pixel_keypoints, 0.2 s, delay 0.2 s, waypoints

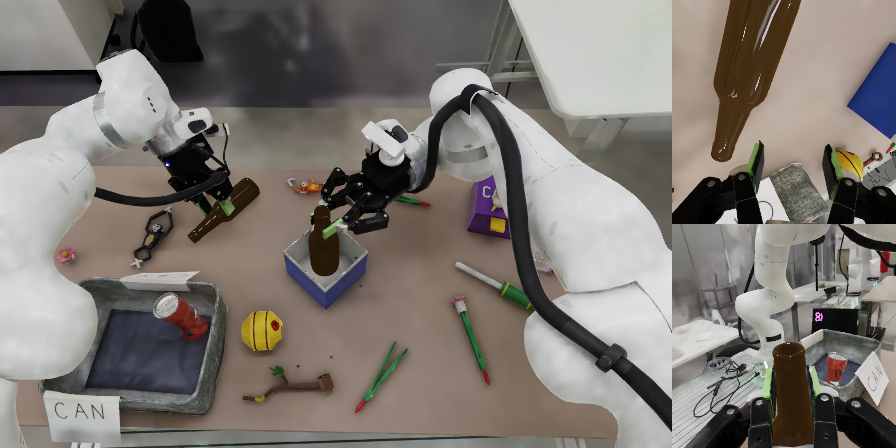R -22 -1 787, -77 54 -32, -63 -66 40, 32. L -245 -28 1008, 38 74 56, 85 -3 -53, 58. Camera 952, 0 -51 -86

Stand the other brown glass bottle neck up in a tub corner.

R541440500490503507483491491 L342415498382485510359476508
